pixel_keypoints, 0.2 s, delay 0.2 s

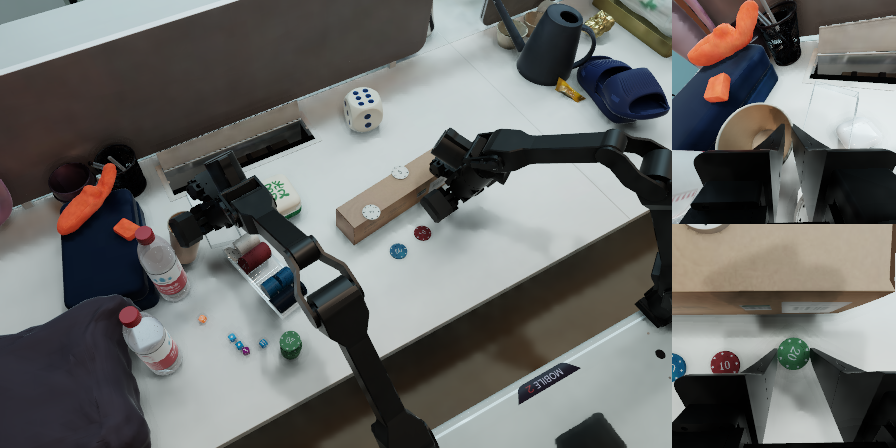R 254 -52 1167, -18 31 93, 79 -52 32, 35. L -290 -12 1080, -69 11 71, 60 -45 66, 5. Camera 981, 0 -54 -84

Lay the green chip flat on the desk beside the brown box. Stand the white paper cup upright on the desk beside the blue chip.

R621427506593467507608451505 L393480500366488498358494502
